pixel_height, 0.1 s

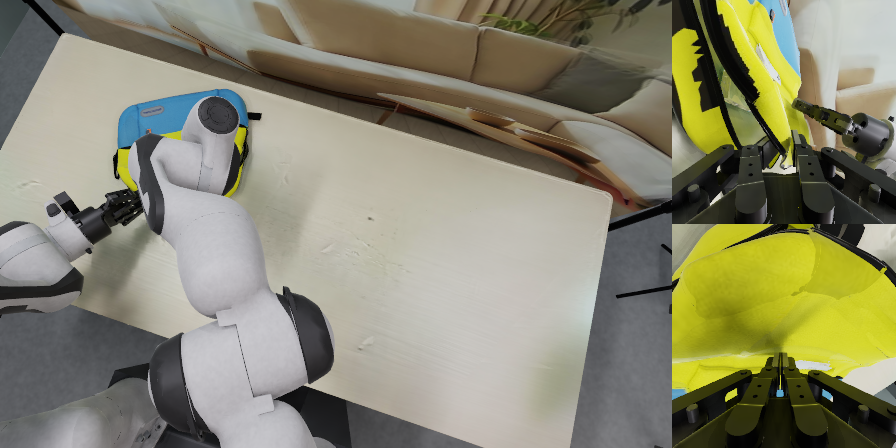R -349 914 405, -45 88 18, -79 -30 -54, 1. L -450 904 296, 68 31 66, 25 -95 19, 15. Camera 1003, 0 97 24, 100 0 0

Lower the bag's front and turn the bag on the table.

R191155086498503501499 L136186096499514497485
